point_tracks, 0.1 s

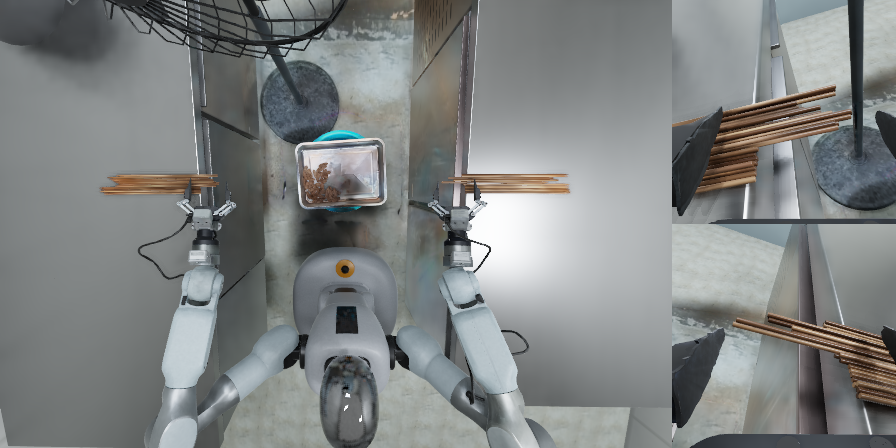R 343 -124 780, 5 -98 17, 95 0 -32, 92. L -371 -127 795, -4 -98 17, 97 1 26, 92. Camera 1600, -2 14 -99
0: (456.9, 221.7, 0.761)
1: (435.1, 181.5, 0.798)
2: (477.9, 179.4, 0.762)
10: (206.8, 220.9, 0.774)
11: (229.3, 181.4, 0.810)
12: (187.4, 179.4, 0.780)

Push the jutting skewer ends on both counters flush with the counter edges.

0: (454.9, 212.6, 0.752)
1: (433.1, 172.2, 0.789)
2: (476.2, 169.6, 0.753)
10: (208.2, 211.6, 0.766)
11: (230.9, 172.0, 0.800)
12: (188.6, 169.5, 0.770)
